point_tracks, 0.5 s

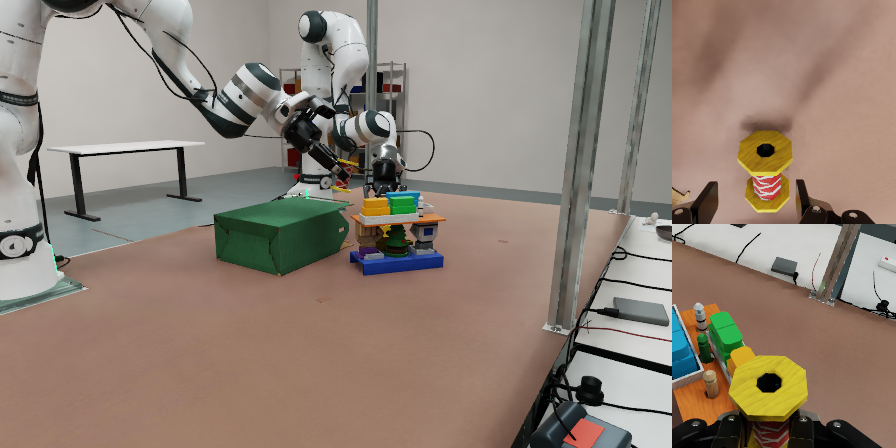R 21 -115 1123, 69 70 -16, -29 7 -96, 29. L 158 -31 1503, -1 95 -33, 100 0 -1, 62. Camera 397, 0 -97 -24
0: (310.3, 141.6, 1.142)
1: (347.5, 176.0, 1.146)
2: (341.9, 175.4, 1.100)
10: (384.5, 179.7, 1.542)
11: (398.4, 214.2, 1.503)
12: (372.6, 214.1, 1.504)

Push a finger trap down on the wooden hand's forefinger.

0: (334.1, 138.3, 1.189)
1: (374.6, 162.8, 1.171)
2: (371.9, 163.6, 1.153)
10: (385.3, 179.0, 1.540)
11: (399.6, 213.2, 1.498)
12: (373.8, 213.3, 1.498)
